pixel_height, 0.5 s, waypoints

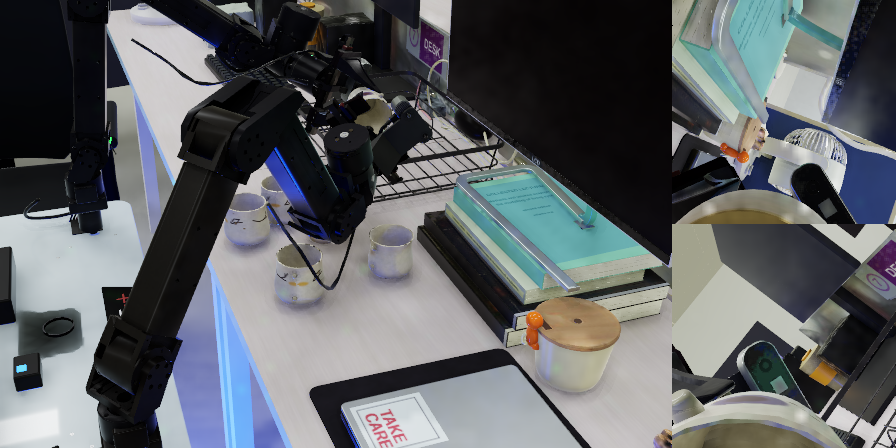R 55 482 1187, 16 -26 95, 59 80 12, 64. L 47 483 1214, 77 26 -58, 36 -93 6, 62. Camera 674, 0 50 87, 100 0 0

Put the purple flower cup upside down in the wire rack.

R370113192499500501524 L366108189500499501484
